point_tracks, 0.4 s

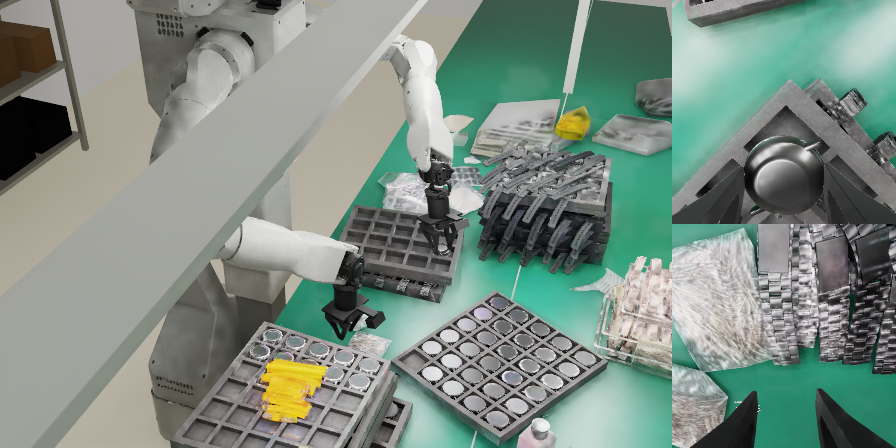R 22 266 1874, 0 82 57, -62 44 -65, 36. L 284 59 2028, 14 92 36, -88 28 -39, 47. Base. Camera 1337, 0 -83 -56
0: (345.4, 294.0, 1.806)
1: (351.8, 325.4, 1.892)
2: (338.0, 337.5, 1.856)
10: (438.4, 204.3, 1.985)
11: (431.9, 249.8, 2.015)
12: (452.5, 242.4, 2.042)
base: (0.000, 0.000, 0.000)

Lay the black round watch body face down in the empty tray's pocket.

0: (346.3, 294.6, 1.806)
1: (352.8, 325.9, 1.893)
2: (338.8, 338.1, 1.856)
10: (437.8, 204.9, 1.985)
11: (432.9, 249.8, 2.017)
12: (450.3, 243.6, 2.040)
